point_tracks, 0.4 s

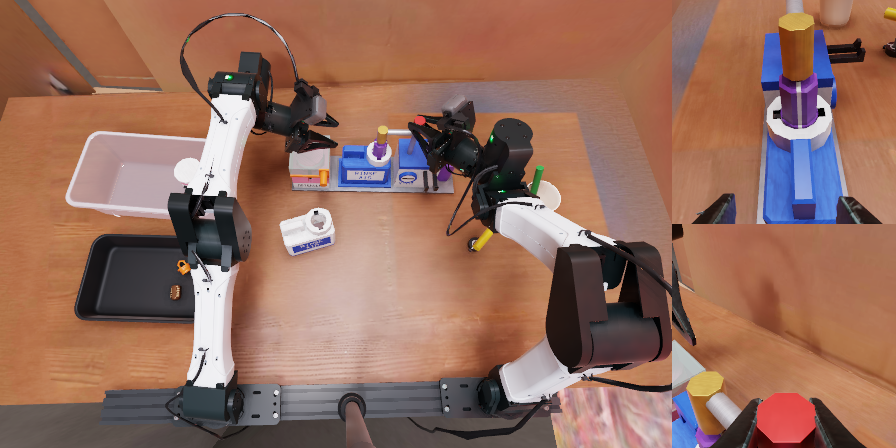R 157 -192 709, -68 -61 41, 73 -65 23, 20. L -8 -185 757, 91 15 39, -4 96 -28, 43. Camera 801, -1 -35 -94
0: (469.2, 158.0, 0.661)
1: (410.7, 130.4, 0.705)
2: (424.7, 118.3, 0.714)
10: (275.1, 118.4, 0.711)
11: (331.3, 147.5, 0.749)
12: (332.6, 120.2, 0.766)

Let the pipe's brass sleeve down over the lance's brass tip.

0: (468.8, 160.4, 0.662)
1: (411.7, 132.4, 0.709)
2: (423.9, 121.9, 0.717)
10: (277.9, 124.4, 0.724)
11: (331.3, 155.4, 0.765)
12: (332.5, 129.3, 0.787)
